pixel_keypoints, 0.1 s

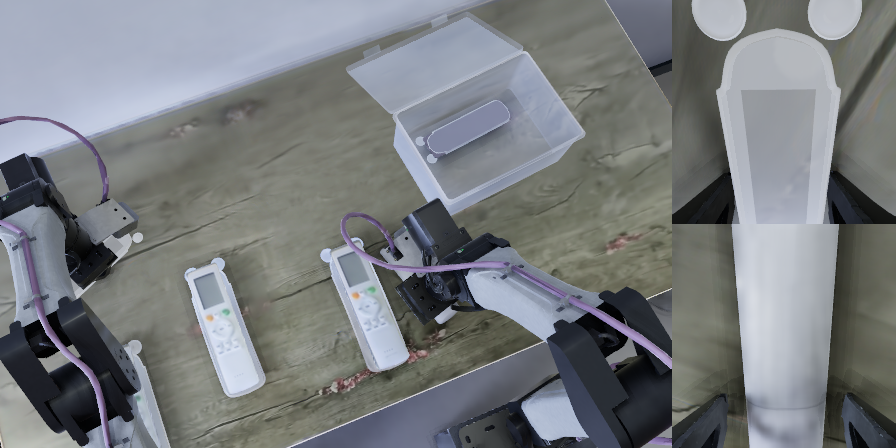R 144 99 1051, -10 20 97, 79 -58 20, 60. L -383 60 1070, 0 32 95, 73 65 -22, 46. Camera 1047, 0 -32 -95

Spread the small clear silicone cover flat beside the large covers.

R613586504575622504612578503 L230523500271576501246538499
